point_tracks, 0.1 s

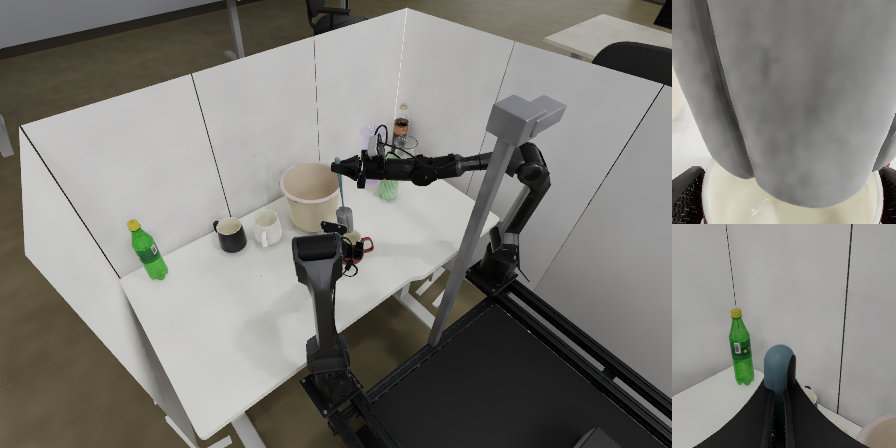R 1 -150 1048, -99 -5 12, 12 -70 71, 1. L 38 52 1240, 39 -25 89, 92 21 -34, 84. Camera 1049, 0 -69 -72
0: (382.2, 168.6, 1.033)
1: (335.8, 169.3, 1.040)
2: (336.8, 164.6, 1.055)
10: (332.9, 253.0, 1.133)
11: (363.9, 244.5, 1.222)
12: (333.0, 237.1, 1.257)

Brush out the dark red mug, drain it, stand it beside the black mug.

0: (381.4, 168.8, 1.037)
1: (335.2, 168.6, 1.043)
2: (336.1, 164.0, 1.057)
10: (332.0, 249.6, 1.127)
11: (357.6, 237.2, 1.219)
12: (338.6, 233.0, 1.242)
